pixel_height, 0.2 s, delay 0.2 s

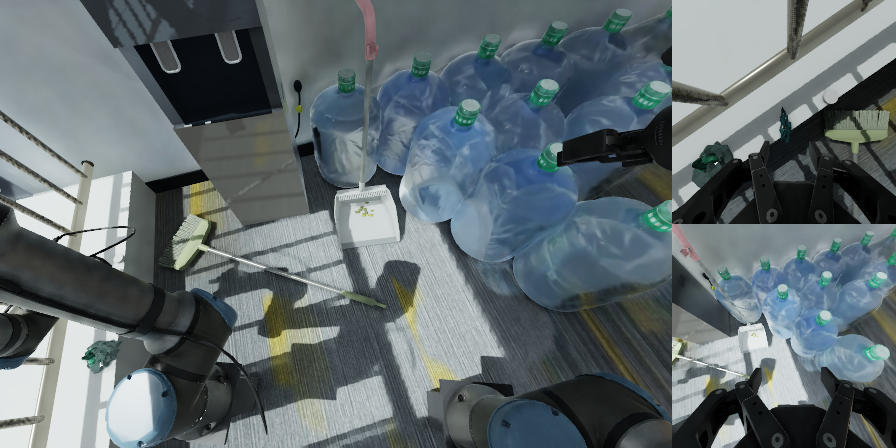R 364 339 281, 3 87 49, 100 0 -5, 88. L -751 808 236, -20 98 6, 32 0 95, 64. Camera 1065, -4 88 47, 100 5 0

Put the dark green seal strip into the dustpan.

L106288228500500500499
